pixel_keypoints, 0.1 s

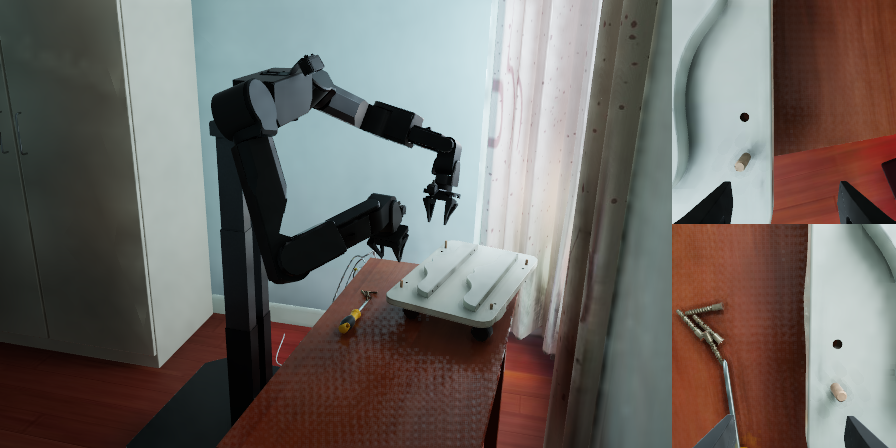R 148 86 1817, 18 78 60, 86 17 -47, 49. L 314 -13 2075, -17 99 3, -86 -16 48, 49. Base. Camera 863, 0 -94 -34

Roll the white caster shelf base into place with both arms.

R548495500544544499565551501 L607437500589491501612497499 B510499500
